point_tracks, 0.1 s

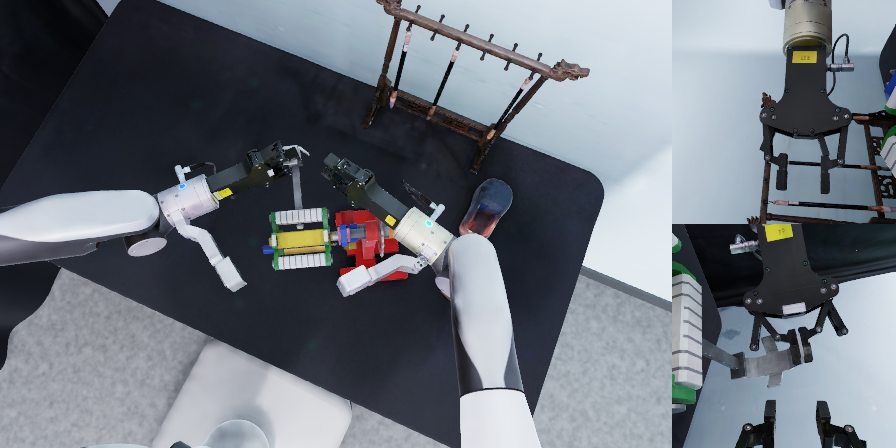R -4 -86 781, -78 -60 14, 11 -36 -93, 32. L -68 -106 775, 91 -41 7, 6 30 95, 3. Camera 1029, 0 -24 -97
0: (394.7, 215.2, 0.764)
1: (331.8, 176.8, 0.805)
2: (335.3, 161.4, 0.757)
10: (220.8, 186.8, 0.766)
11: (293.3, 159.2, 0.786)
12: (291.2, 152.7, 0.764)

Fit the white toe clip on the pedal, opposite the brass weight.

0: (394.7, 215.2, 0.764)
1: (331.8, 176.9, 0.805)
2: (335.3, 161.4, 0.757)
10: (220.7, 188.5, 0.766)
11: (293.0, 160.3, 0.784)
12: (291.2, 154.8, 0.765)
